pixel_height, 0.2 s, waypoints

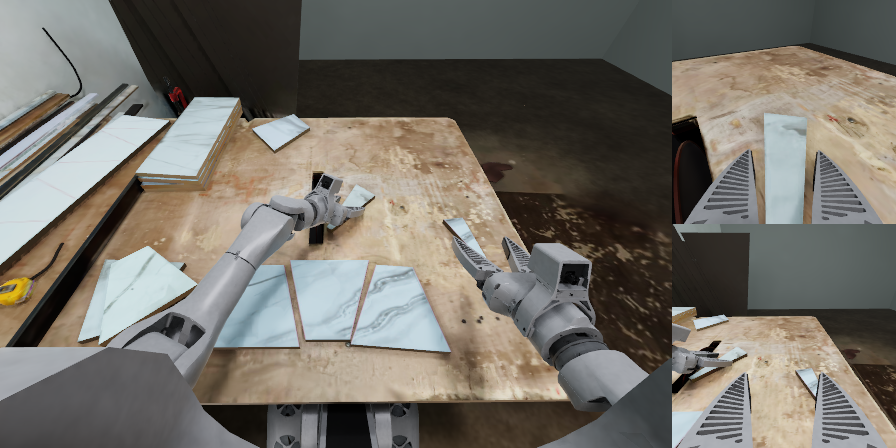R 287 428 325, 2 37 93, 100 0 -1, 90. L 45 612 621, 47 56 68, 82 0 -57, 82. Base. Head 0 48. Camera 635, 0 75 66, 100 0 0

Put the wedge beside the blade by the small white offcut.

R481244207500500500501 L350204024500500500458 E500500
